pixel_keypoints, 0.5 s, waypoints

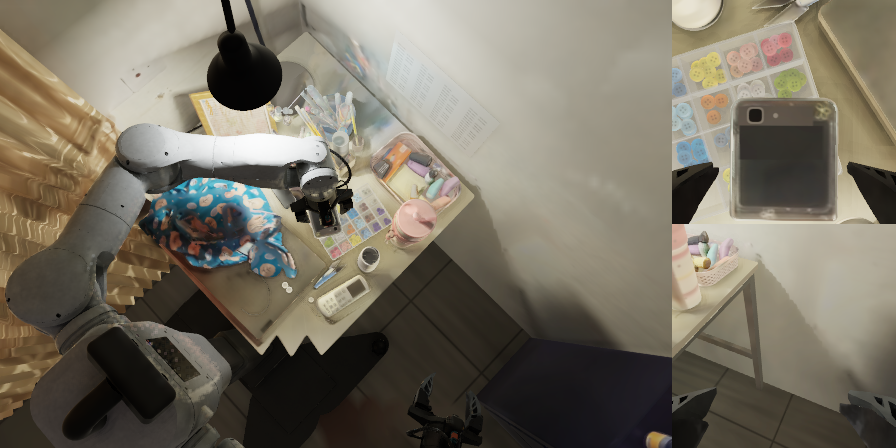R 244 351 953, 34 -62 70, 92 38 -11, 79. L -28 -22 1132, 5 38 92, -97 25 -5, 79. Camera 1172, 0 -19 -98

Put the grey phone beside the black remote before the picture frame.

L485463518470500516507486517
